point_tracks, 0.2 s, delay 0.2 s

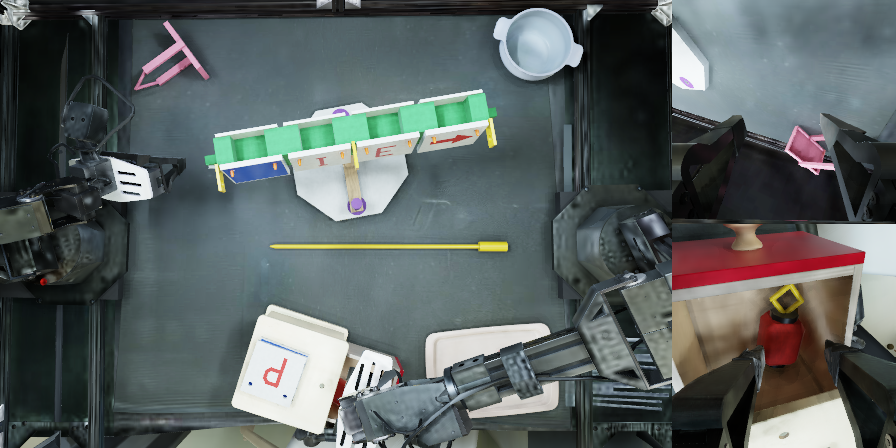R 26 282 757, -7 30 95, -29 90 -31, 39. L -278 -101 768, 43 -43 80, -90 -15 40, 62. Camera 862, -1 -4 -100
0: (361.5, 406.6, 0.643)
1: (357.9, 383.3, 0.767)
2: (347.2, 421.6, 0.748)
10: (101.8, 189.2, 0.673)
11: (143.9, 158.9, 0.785)
12: (182.5, 163.6, 0.752)

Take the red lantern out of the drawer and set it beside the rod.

0: (361.6, 400.8, 0.664)
1: (358.3, 378.4, 0.787)
2: (347.9, 415.8, 0.769)
10: (101.8, 189.2, 0.673)
11: (144.0, 158.8, 0.785)
12: (182.5, 163.6, 0.752)
